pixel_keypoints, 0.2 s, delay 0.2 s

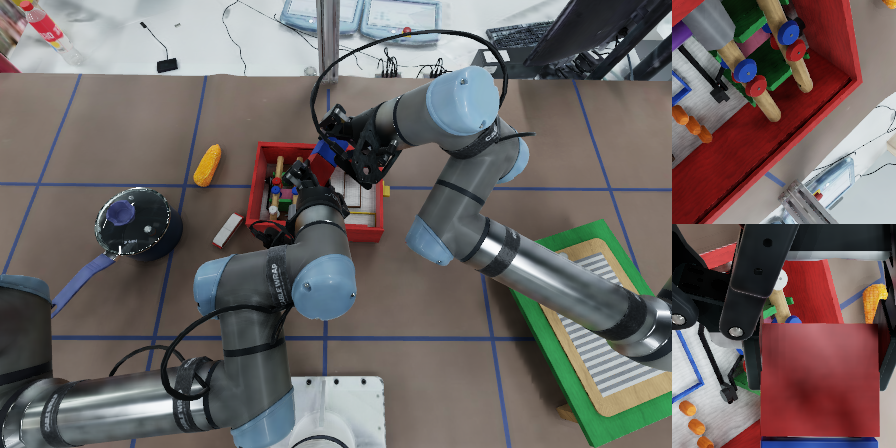R -2 -157 635, -52 -4 85, -71 -53 -46, 62. L -40 -98 621, -8 -58 81, -71 -53 -46, 50. Camera 788, 1 -36 -93

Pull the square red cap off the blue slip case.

R535365500511402498484365502 L482474500475418515486432486
